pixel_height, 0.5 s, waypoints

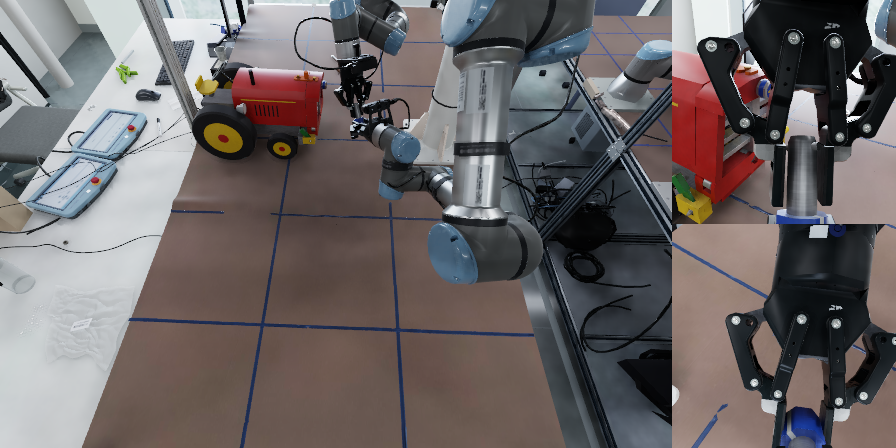R 66 742 957, 17 90 -39, -86 -6 -50, 28. L 76 770 938, -36 41 84, 91 -4 41, 33. Camera 1009, 0 83 56, 100 0 0

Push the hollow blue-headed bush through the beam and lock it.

R357112266500499500472 L360123240500500500467
